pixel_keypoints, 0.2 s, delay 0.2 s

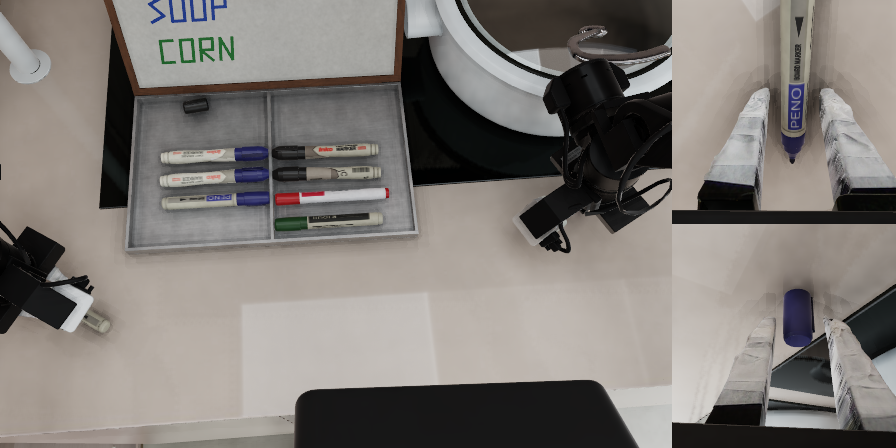R 313 -34 716, 26 16 95, -53 -80 28, 33. L -329 87 677, 13 39 91, -47 83 -29, 32. Camera 684, 0 -35 -94

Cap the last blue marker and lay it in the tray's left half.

R766426508754472513743453500 L157563508219625513229603499
